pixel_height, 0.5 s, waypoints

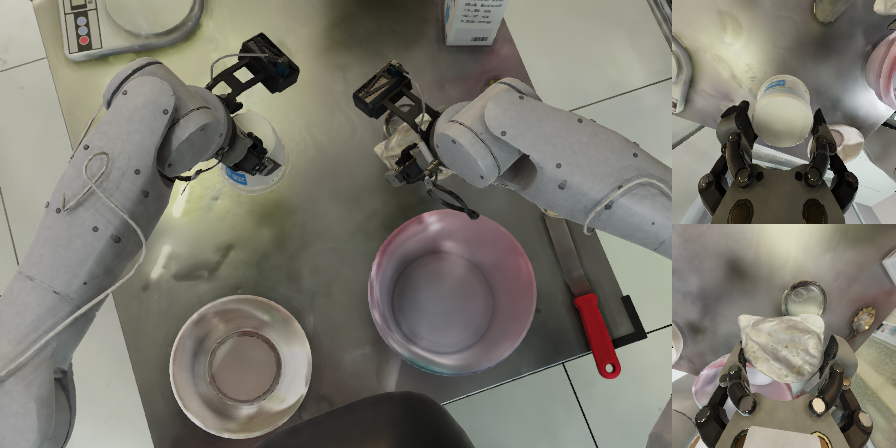R 110 1022 371, -23 94 25, 73 -1 69, 103. L -111 969 363, 24 94 24, 70 0 -71, 79. Camera 1159, 0 97 26, 100 0 0

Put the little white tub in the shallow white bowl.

R446245160500433501485 L239176207506496440459
